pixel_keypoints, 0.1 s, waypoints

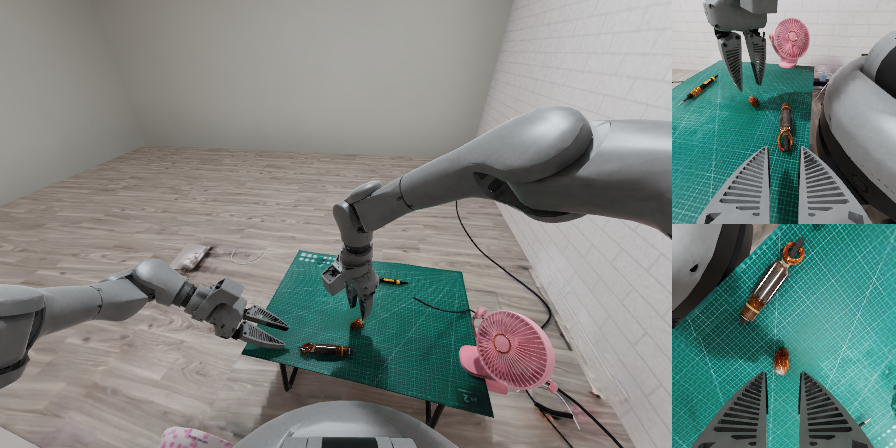R 65 243 770, 7 80 60, -58 -45 68, 42. L -143 289 704, 83 49 28, -4 54 -84, 40. Base. Camera 691, 1 -84 -54

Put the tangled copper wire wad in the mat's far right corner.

R520588500530644495513619502 L403639499443684495448649503 B500500500
